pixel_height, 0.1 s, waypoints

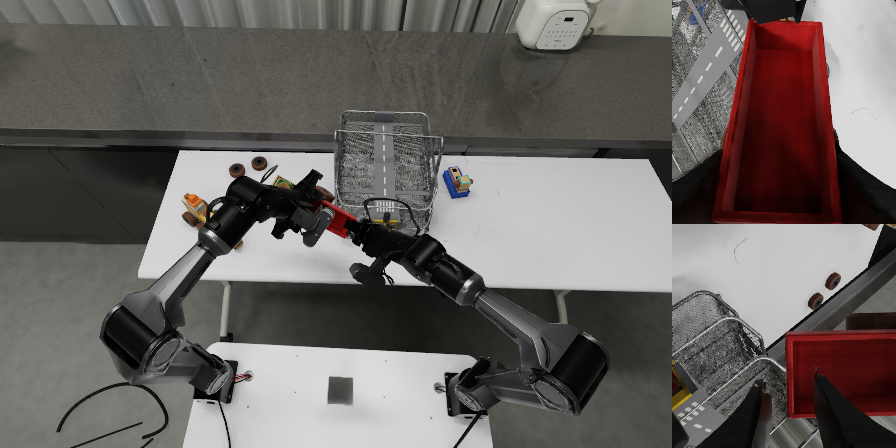R 43 695 411, -48 62 62, -76 -64 5, 24. L -54 649 442, 39 80 46, -56 60 -57, 52. Camera 938, -1 85 53, 100 1 0

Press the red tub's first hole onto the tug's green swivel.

R354230236500500499499 L313208288500500500486
